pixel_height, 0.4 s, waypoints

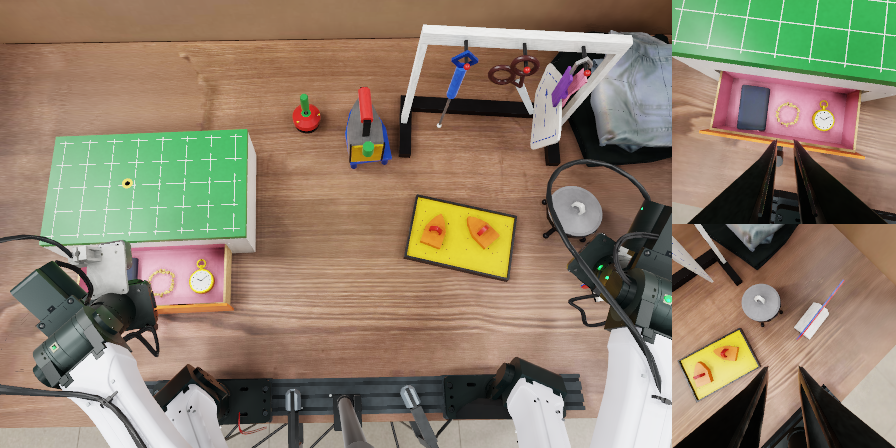R 395 694 168, 34 87 37, 74 0 -68, 30. L -325 764 140, -10 88 46, 98 2 19, 17. Camera 903, 0 95 32, 100 0 0

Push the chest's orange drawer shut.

R604265210500500500499 L116317118510501501488
